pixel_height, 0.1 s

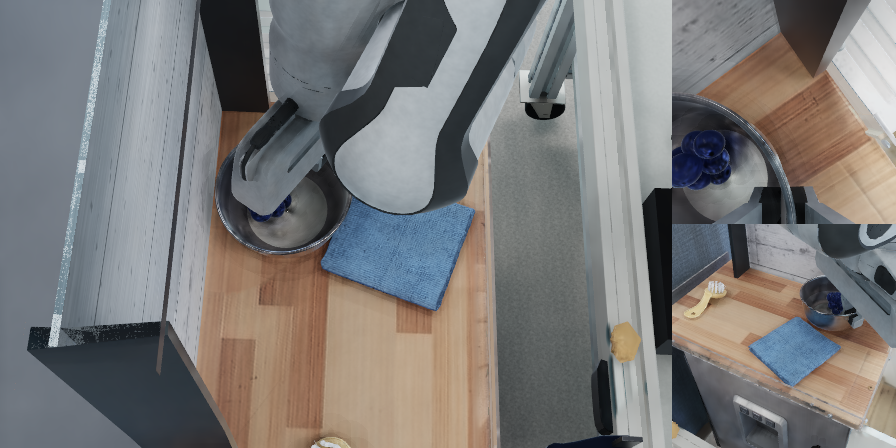R -13 755 368, -6 99 -9, 59 10 80, 3. Camera 798, 0 93 37, 100 0 0

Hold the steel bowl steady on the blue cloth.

R313148041500490500497
